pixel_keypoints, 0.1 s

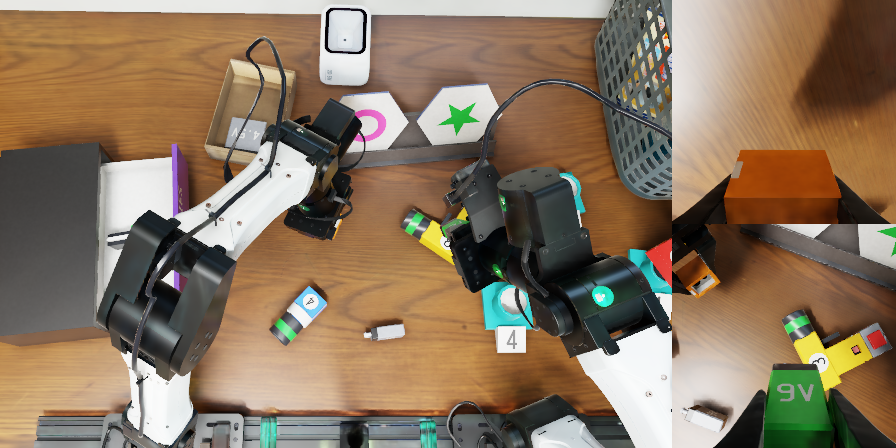R 159 9 712, -28 -23 93, 87 -46 15, 27. L -12 -4 883, 16 35 92, 41 -87 26, 38. Camera 900, 2 -33 -94

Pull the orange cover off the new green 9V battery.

R679552510616523511628512506 L501457512501491509498507519
